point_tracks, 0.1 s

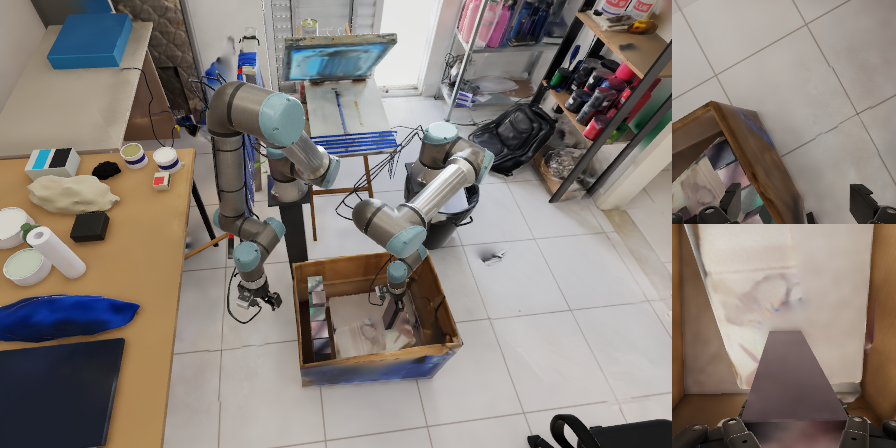R 271 344 1713, 14 55 83, -15 -81 56, 63. L -252 275 1332, 0 61 79, -93 -29 23, 87. Camera 1119, 0 -61 -79
0: (397.1, 291.1, 1.613)
1: (399.6, 310.9, 1.689)
2: (395.1, 293.4, 1.736)
10: (257.1, 287.1, 1.237)
11: (249.1, 298.7, 1.345)
12: (276.8, 309.3, 1.320)

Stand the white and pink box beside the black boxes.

0: (397.4, 289.0, 1.599)
1: (398.9, 304.8, 1.686)
2: (396.5, 295.7, 1.711)
10: (257.1, 287.1, 1.237)
11: (249.1, 298.7, 1.345)
12: (276.8, 309.4, 1.320)
